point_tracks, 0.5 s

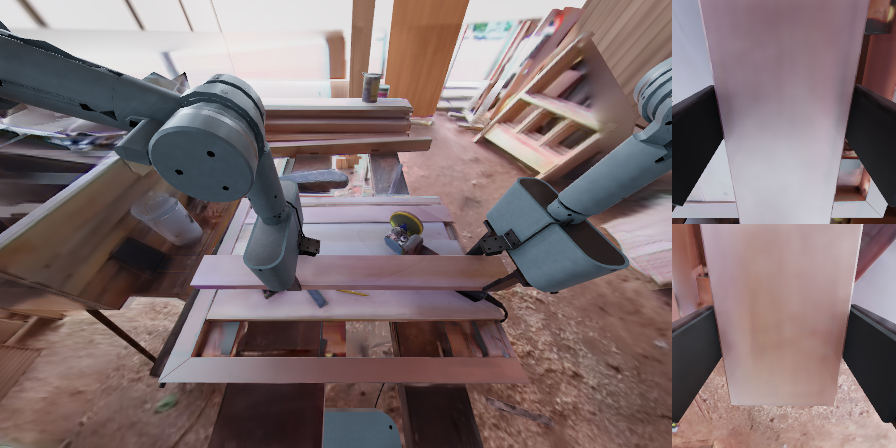R 307 94 390, 0 62 78, 1 -78 62, 69. L -85 96 399, 1 62 78, -1 78 -62, 69. Base. Camera 601, 0 -64 -77
0: (531.2, 236.4, 0.296)
1: (495.3, 291.0, 0.362)
2: (474.4, 250.8, 0.418)
10: (283.1, 237.2, 0.305)
11: (292.9, 290.2, 0.371)
12: (298.8, 250.8, 0.427)
base: (0.000, 0.000, 0.000)

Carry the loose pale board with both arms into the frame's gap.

0: (536.3, 254.7, 0.290)
1: (493.5, 296.4, 0.368)
2: (481.7, 273.3, 0.398)
10: (282.3, 255.7, 0.298)
11: (294.1, 296.0, 0.377)
12: (297.4, 273.2, 0.407)
